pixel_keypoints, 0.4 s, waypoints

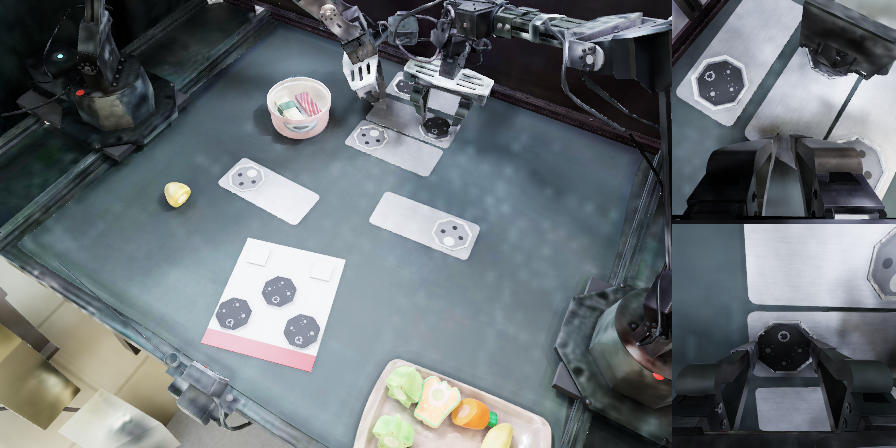R 186 -184 956, 0 61 80, -88 -38 29, 46. L 85 -232 985, 47 51 72, 5 80 -60, 10. Camera 683, 0 -59 -81

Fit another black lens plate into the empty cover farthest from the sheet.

R612265500617356501586339500 L516241500545318502544305498
